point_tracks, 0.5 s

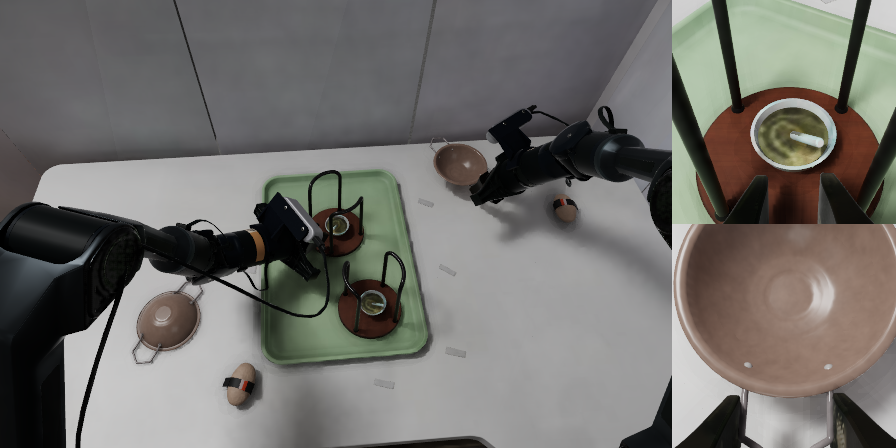R 272 -71 834, -30 14 94, 80 -50 33, 38. L -32 15 786, 70 -14 70, 59 67 -45, 21. Camera 699, 0 -56 -83
0: (530.2, 168.7, 0.721)
1: (473.1, 192.8, 0.825)
2: (495.0, 177.9, 0.844)
10: (260.6, 245.2, 0.702)
11: (324.0, 241.0, 0.777)
12: (310.6, 225.0, 0.795)

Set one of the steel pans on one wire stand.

0: (494.0, 144.7, 0.630)
1: (435.8, 180.5, 0.728)
2: (445.9, 167.1, 0.743)
10: (197.0, 225.3, 0.659)
11: (254.0, 224.3, 0.767)
12: (224.2, 199.2, 0.775)
